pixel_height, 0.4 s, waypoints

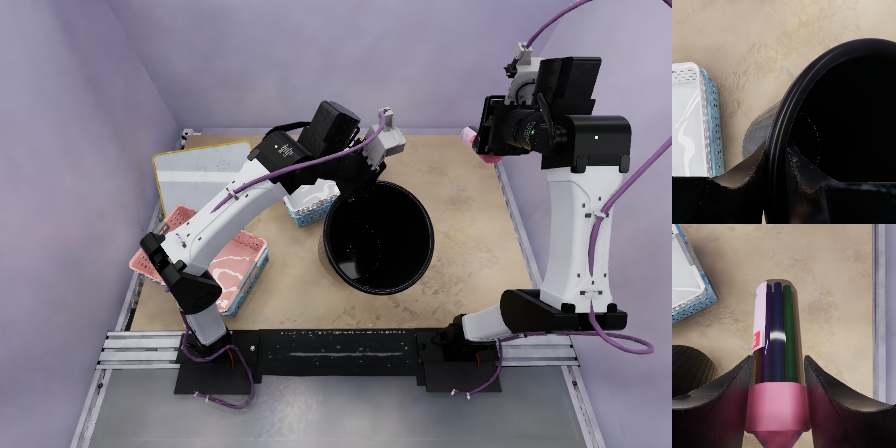R 308 467 452, -2 61 79, 100 0 2, 41. L 74 546 391, 72 63 28, 36 0 -93, 15. Camera 857, 0 87 48, 100 0 0

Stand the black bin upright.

R487141390500501500459 L359177295474476481485
